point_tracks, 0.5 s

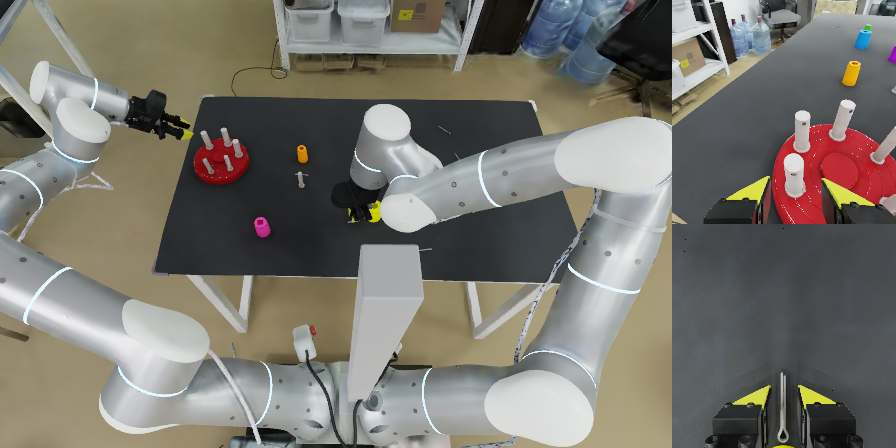R 55 -22 1104, -15 54 83, -31 -82 48, 18. L -453 -283 1158, 66 13 74, 36 80 -47, 35. Camera 969, -1 -50 -87
0: (363.9, 191.1, 1.004)
1: (357.2, 221.8, 1.095)
2: (352.8, 211.0, 1.113)
10: (145.9, 117.2, 1.069)
11: (188.3, 136.9, 1.145)
12: (185.1, 124.3, 1.171)

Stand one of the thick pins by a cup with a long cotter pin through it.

0: (363.7, 194.0, 1.015)
1: (356.6, 222.9, 1.107)
2: (353.3, 214.6, 1.121)
10: (145.9, 117.2, 1.070)
11: (188.3, 137.0, 1.145)
12: (185.1, 124.2, 1.171)
